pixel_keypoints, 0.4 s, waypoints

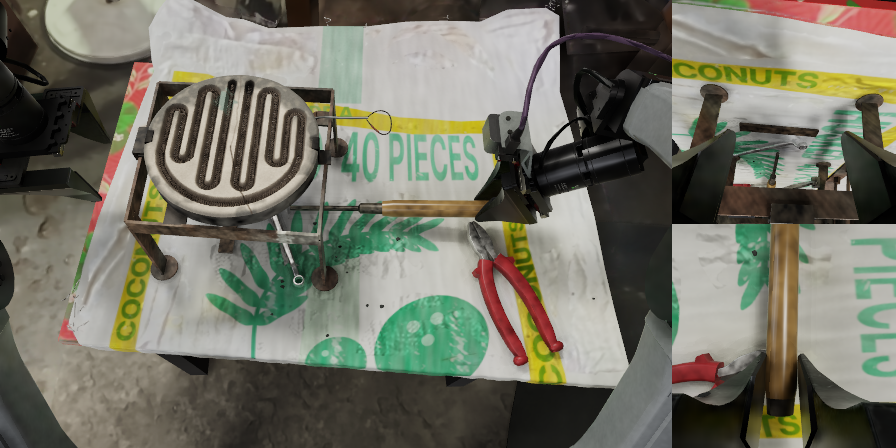R 208 -25 671, -80 23 55, 8 -87 48, 24. L -321 -76 623, 3 45 89, -8 -89 45, 87. Camera 646, 2 -44 -90

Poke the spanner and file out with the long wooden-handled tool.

R756494449658534464658500455 L205323500
